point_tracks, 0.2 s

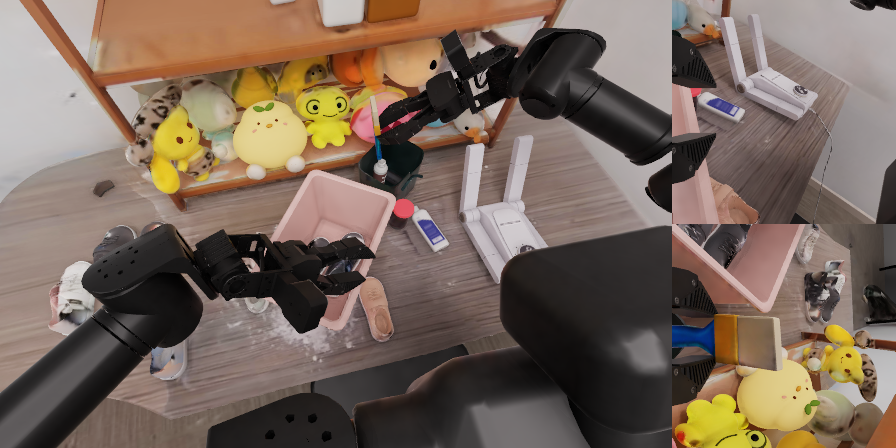R 105 -210 705, -81 33 49, -8 -89 46, 37. L 47 74 560, 76 1 65, -32 88 35, 44. Camera 781, 0 -47 -88
0: (433.2, 103.8, 0.646)
1: (384.1, 140.7, 0.692)
2: (380.4, 121.8, 0.718)
10: (307.2, 270.9, 0.482)
11: (355.8, 279.7, 0.572)
12: (368.1, 250.0, 0.549)

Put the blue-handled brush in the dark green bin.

0: (426.1, 124.4, 0.697)
1: (379.8, 151.5, 0.751)
2: (378.6, 145.2, 0.760)
10: (307.1, 270.8, 0.483)
11: (355.6, 279.9, 0.572)
12: (368.1, 249.7, 0.549)
